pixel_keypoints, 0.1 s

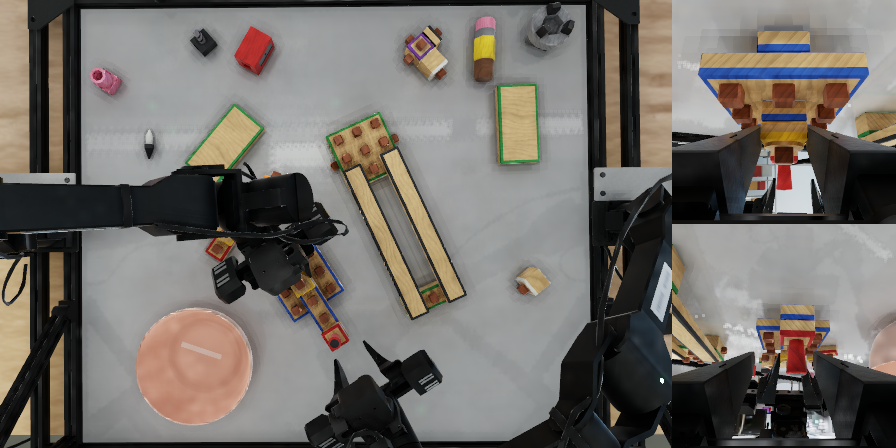R 26 192 618, -36 -59 73, -83 56 5, 45. L -59 81 656, 41 60 68, 84 -54 -3, 31. Camera 716, -1 -1 -100

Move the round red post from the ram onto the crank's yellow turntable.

R553817506536680504496718504 L419510500467574501456585500
